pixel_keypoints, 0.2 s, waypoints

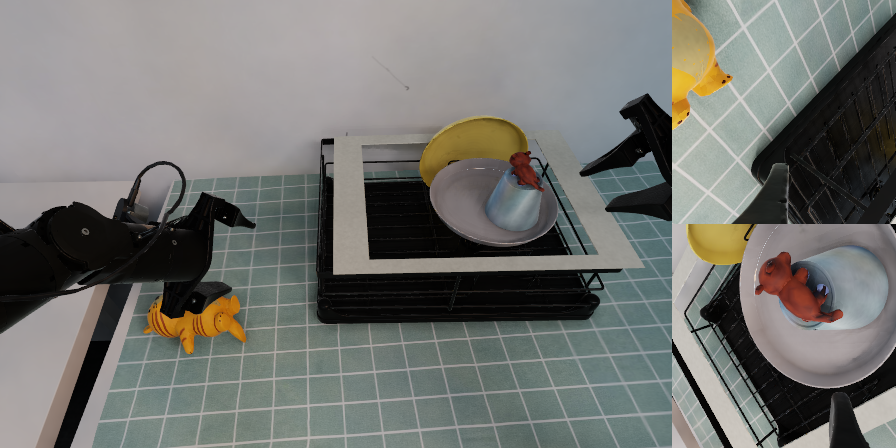R 304 -44 452, -33 18 93, 60 80 6, 43. L -135 41 522, 40 10 91, 35 -93 -6, 80. Camera 577, -4 -67 -74

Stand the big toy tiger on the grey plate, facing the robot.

R894396468769399476795480479 L297552516388502515366618502
